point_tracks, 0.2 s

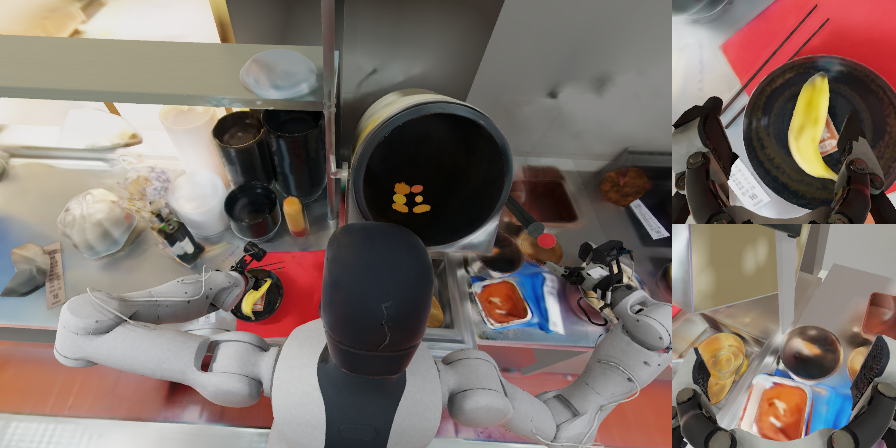R 611 78 913, -41 -60 69, 91 -34 24, 121. L -285 173 1162, 11 -4 99, 84 54 -7, 88. Camera 1331, 1 -54 -84
0: (604.4, 285.1, 0.831)
1: (542.4, 262.3, 0.896)
2: (581.3, 243.7, 0.930)
10: (239.6, 281.7, 1.043)
11: (266.1, 282.8, 1.158)
12: (240.3, 265.7, 1.165)

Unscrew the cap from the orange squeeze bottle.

10: (238.4, 279.8, 1.044)
11: (265.3, 281.0, 1.159)
12: (239.2, 264.2, 1.167)
